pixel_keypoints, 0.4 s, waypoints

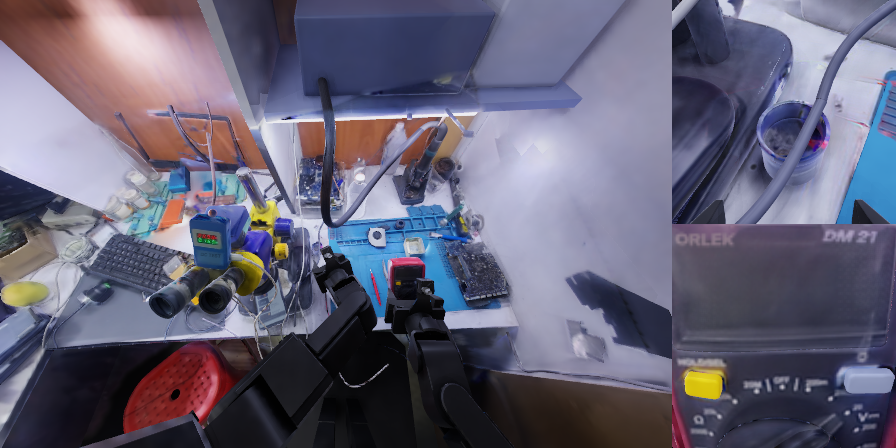R 170 170 523, 0 -36 93, 100 0 0, 75. L -38 108 650, -42 -40 81, 87 -42 24, 52. Base. Camera 654, 0 -51 -86

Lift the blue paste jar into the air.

R588665500558603500580603500 L505589501499543502476561499 B500500500
